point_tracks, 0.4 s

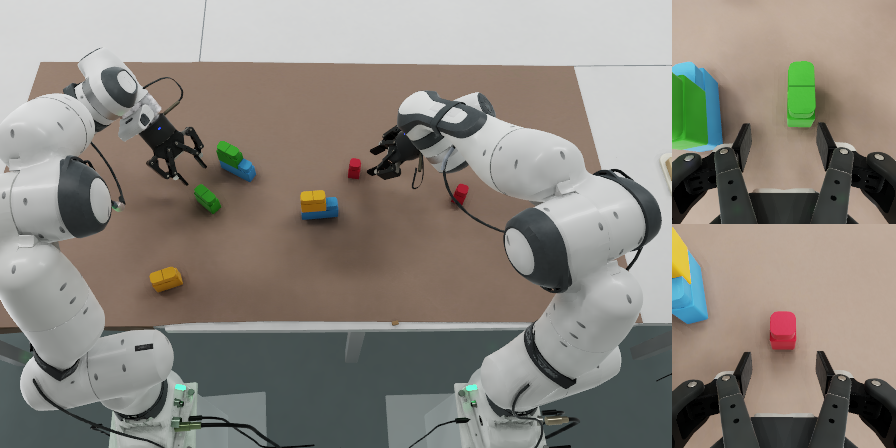R 94 -158 1318, -64 25 73, 17 -88 44, 61. L -355 -125 1294, 50 70 51, -65 70 -31, 61. Camera 1181, 2 -44 -90
0: (407.9, 145.3, 1.230)
1: (370.9, 175.5, 1.300)
2: (375.1, 149.1, 1.336)
10: (161.8, 136.4, 1.233)
11: (182.2, 184.9, 1.281)
12: (206.0, 163.3, 1.306)

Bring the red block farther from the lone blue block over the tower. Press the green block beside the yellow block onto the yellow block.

0: (406.5, 144.6, 1.224)
1: (369.1, 174.6, 1.293)
2: (373.5, 148.2, 1.329)
10: (158.2, 138.7, 1.222)
11: (176.6, 188.4, 1.268)
12: (201.6, 167.5, 1.296)
